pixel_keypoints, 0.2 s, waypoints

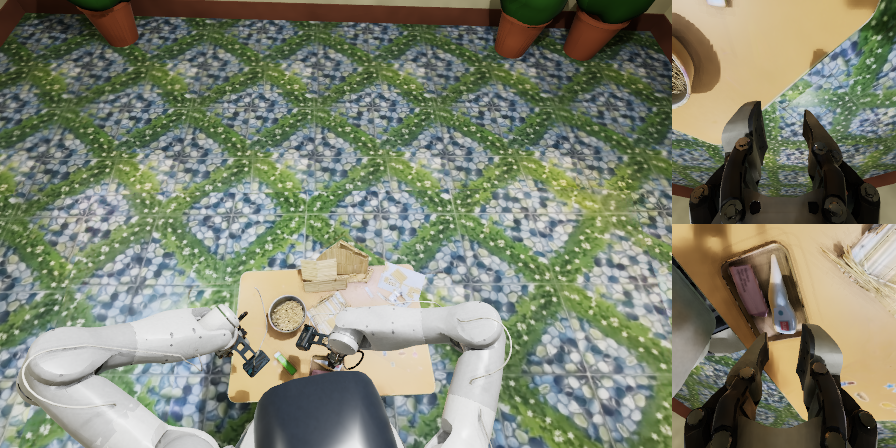R -7 414 1148, -18 57 80, 38 -71 59, 26. L -297 369 1107, -2 49 87, -68 63 -37, 35. Camera 1275, 2 -49 -87

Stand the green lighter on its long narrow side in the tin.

R510675497496702496502687493 L392671501396693503408676500
